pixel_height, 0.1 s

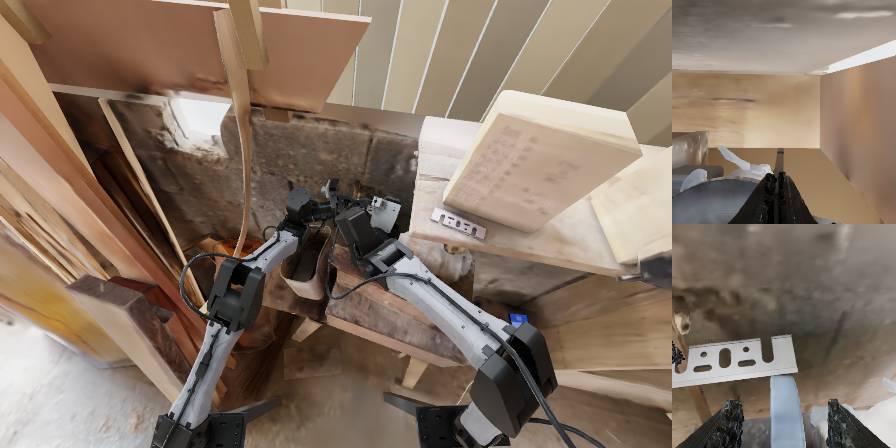R 135 603 356, 37 51 77, 91 -5 -41, 38. L 81 652 439, 99 -4 16, -5 -100 2, 4. Camera 785, 1 87 50, 100 -1 0

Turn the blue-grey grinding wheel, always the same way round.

R384223169498499501501 L361206133500500500496
